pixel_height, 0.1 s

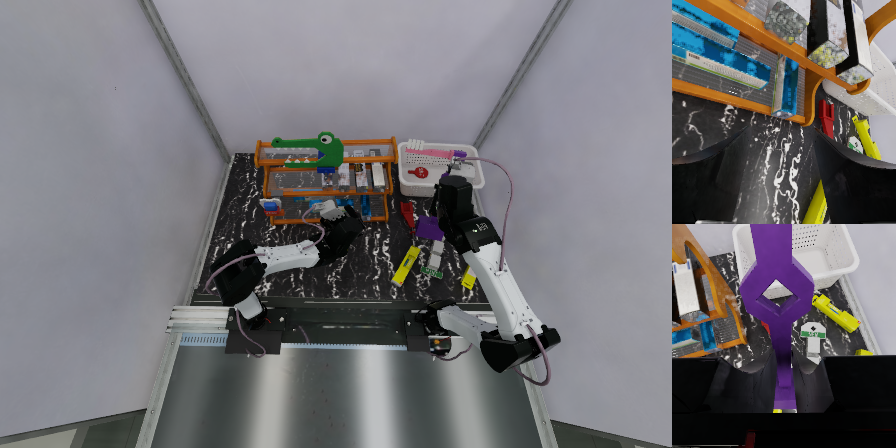R 307 657 452, 25 46 86, 96 -3 -26, 16. L 42 812 482, 12 33 94, 82 -56 9, 67. Camera 975, -1 87 49, 100 1 0

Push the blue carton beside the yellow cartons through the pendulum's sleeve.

R437193332506490504484 L352220140507495523501
